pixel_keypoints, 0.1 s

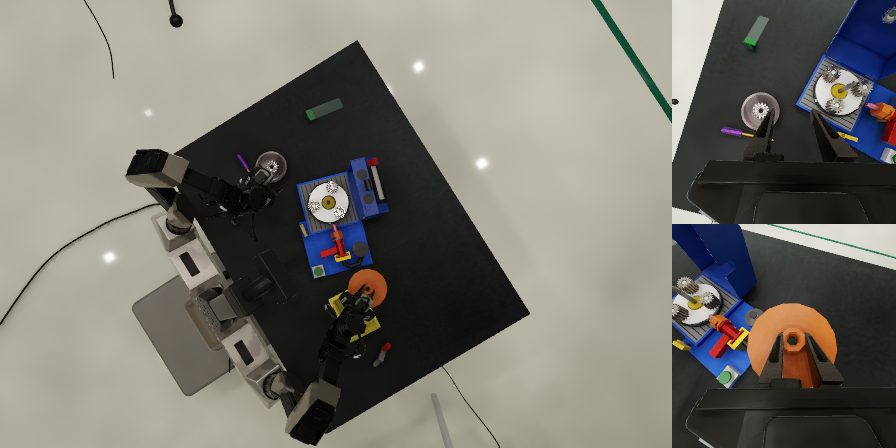R 100 208 1274, 51 -61 61, 79 62 -4, 30. L -194 -137 1277, 54 -46 70, 68 73 -5, 53. Camera 1459, 0 -6 -100

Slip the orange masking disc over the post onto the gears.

R507626499522579498527585499 L414459500448450500431421500
